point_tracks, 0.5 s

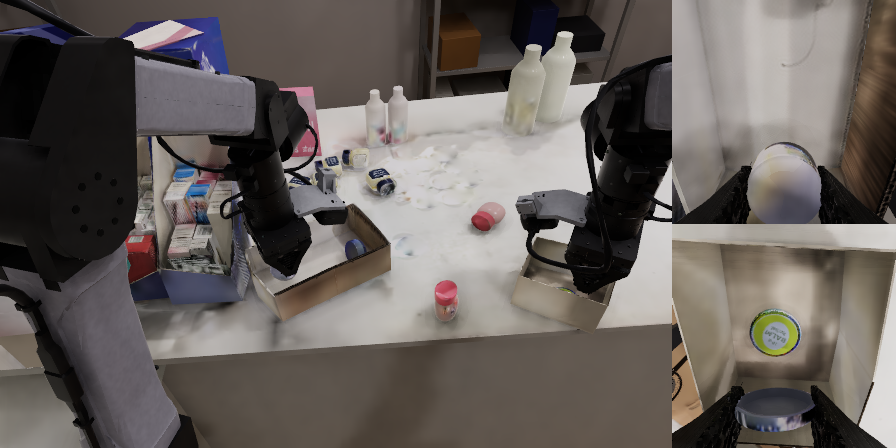R 322 64 592, 9 73 67, 52 -61 60, 40. L -73 51 660, 11 71 70, 46 59 -66, 38. Camera 549, -9 -72 -69
0: (619.2, 202.2, 0.511)
1: (584.5, 290.8, 0.574)
2: (593.7, 258.7, 0.610)
10: (266.6, 197.0, 0.576)
11: (292.6, 273.7, 0.640)
12: (276.9, 247.4, 0.679)

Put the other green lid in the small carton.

0: (613.5, 214.5, 0.524)
1: (580.4, 295.2, 0.592)
2: (588.0, 269.5, 0.620)
10: (271.7, 208.5, 0.594)
11: (293.9, 280.3, 0.661)
12: (281.5, 259.8, 0.692)
